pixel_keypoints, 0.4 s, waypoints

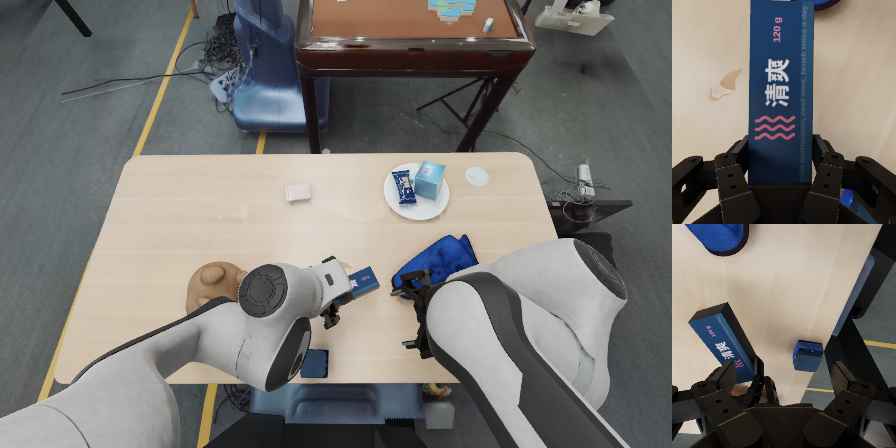R 128 183 547, -44 42 79, 16 90 -39, 85. L -18 178 673, 24 28 93, 42 83 -36, 51. Camera 794, -1 -39 -92

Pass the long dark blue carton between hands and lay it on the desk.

R594624568547603553559681558 L476643447496654462492633443
